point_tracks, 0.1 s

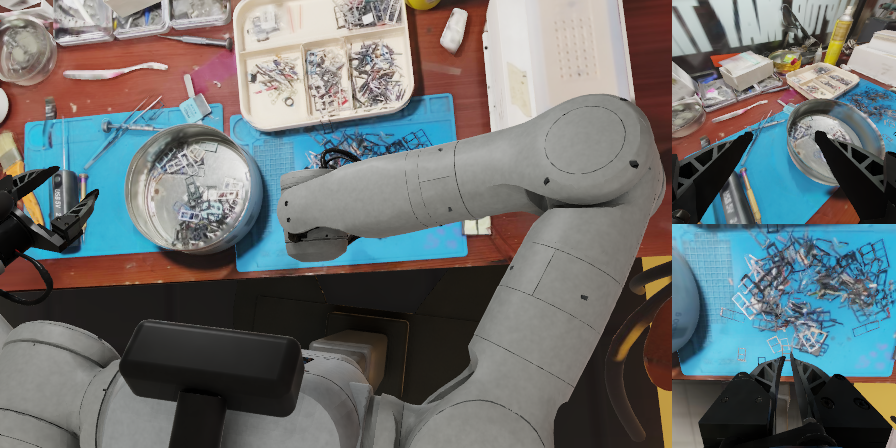R 11 4 972, 14 7 99, 99 -6 -13, 13. L -404 -65 924, 48 -63 62, 86 46 -19, 82. Camera 1019, -14 -12 -98
0: (331.9, 221.0, 0.854)
1: (332.6, 227.0, 0.975)
2: (352.7, 225.8, 0.970)
10: (8.3, 231.8, 0.851)
11: (98.2, 197.0, 0.914)
12: (46.0, 166.8, 0.934)

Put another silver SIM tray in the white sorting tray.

0: (327.7, 186.8, 0.863)
1: (328.0, 190.9, 0.983)
2: (343.9, 189.7, 0.981)
